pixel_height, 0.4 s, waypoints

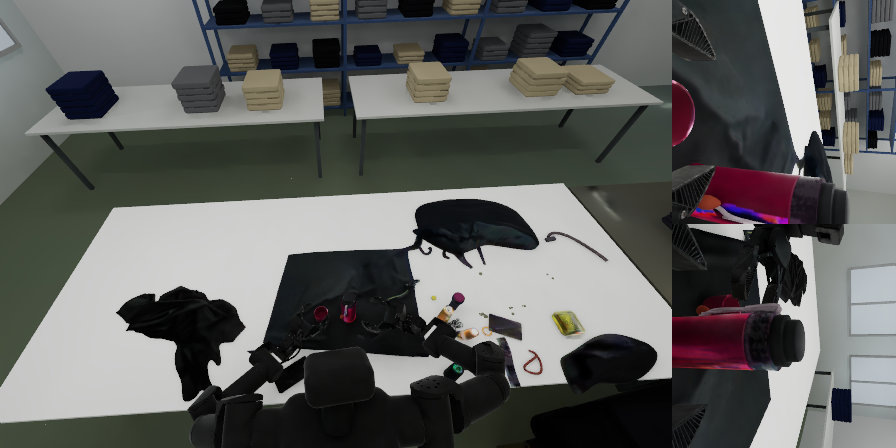R 92 1206 533, -91 20 37, 38 0 93, 108. L -97 1252 556, 55 22 81, 83 0 -56, 93. Camera 1350, -2 76 65, 100 2 0

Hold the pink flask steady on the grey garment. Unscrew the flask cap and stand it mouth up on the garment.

R363309144500500500499 L320308113500500500501
